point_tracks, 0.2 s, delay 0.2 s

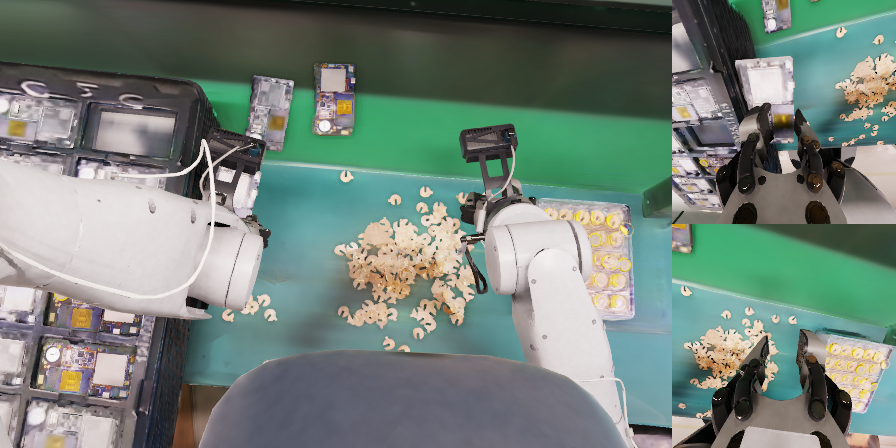R 221 -39 948, 0 -31 95, 99 -13 -4, 38. L -132 -4 874, -3 -17 98, 97 24 7, 29. Camera 1028, 0 -21 -98
0: (509.1, 222.7, 0.834)
1: (468.3, 199.6, 0.949)
2: (508.6, 194.3, 0.947)
10: (224.9, 238.0, 0.756)
11: (255.6, 225.2, 0.876)
12: (219.6, 216.2, 0.873)

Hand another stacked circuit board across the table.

0: (509.3, 222.5, 0.834)
1: (468.1, 199.5, 0.949)
2: (509.3, 194.1, 0.947)
10: (301.3, 217.8, 0.859)
11: (298.6, 207.8, 0.978)
12: (285.5, 210.5, 0.975)
